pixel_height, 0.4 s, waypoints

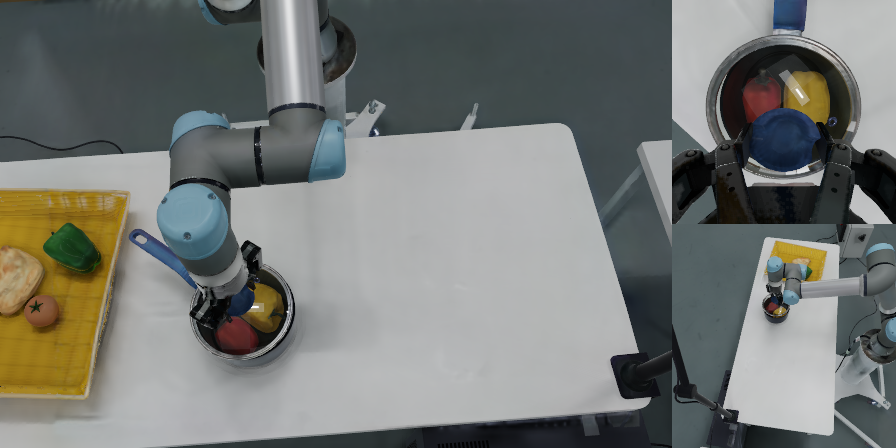R -178 874 291, 0 100 0, 54 0 84, 61. Camera 1020, -2 90 44, 100 2 0

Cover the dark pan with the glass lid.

R239299146500500500460
